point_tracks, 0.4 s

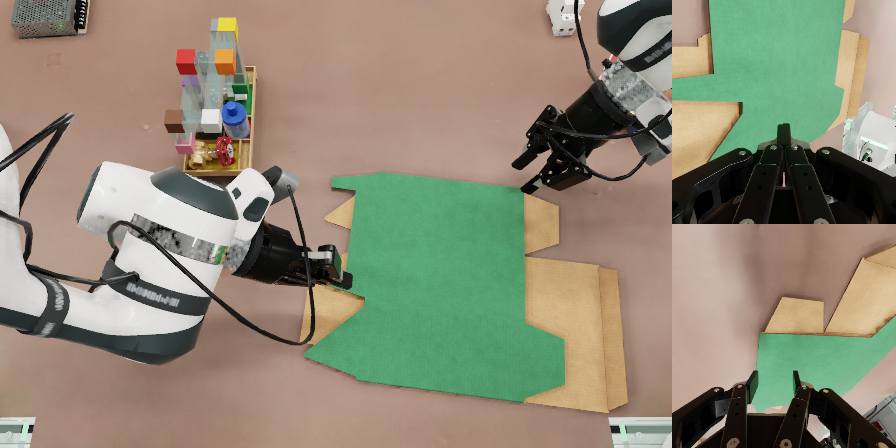R 297 -76 855, -51 54 67, 8 80 -59, 48. L 11 79 759, 76 32 57, 65 -26 -71, 0. Camera 834, 1 -40 -92
0: (586.6, 124.9, 0.775)
1: (518.5, 159.9, 0.875)
2: (530.8, 192.3, 0.835)
10: (273.5, 255.9, 0.690)
11: (349.0, 278.9, 0.752)
12: (339.3, 281.7, 0.766)

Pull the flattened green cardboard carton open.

0: (529.7, 104.4, 0.798)
1: (484.0, 156.4, 0.898)
2: (494.7, 181.6, 0.845)
10: (251.9, 271.9, 0.727)
11: (325.1, 295.9, 0.786)
12: (316.4, 297.6, 0.801)
